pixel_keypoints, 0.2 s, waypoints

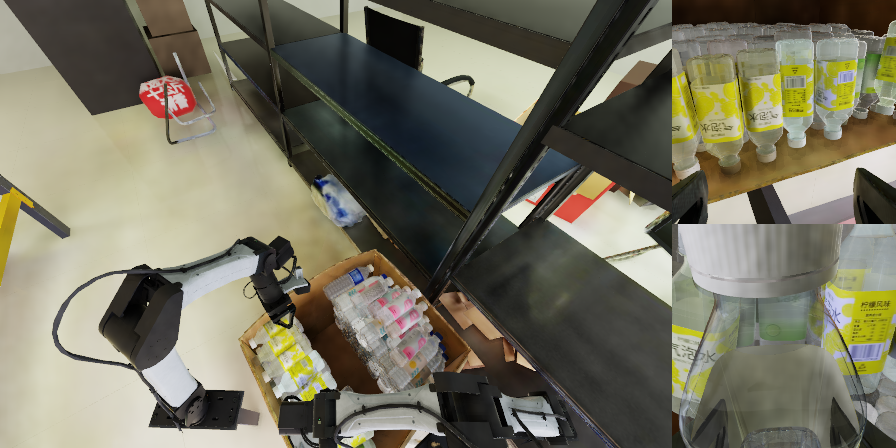R -17 498 684, -1 58 82, -59 -67 46, 52. L -148 258 745, 23 82 53, 55 34 -76, 72. Camera 791, -1 -62 -78

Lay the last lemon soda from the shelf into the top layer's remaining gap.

R492786496497799506487771490 L432593500456653495441621504
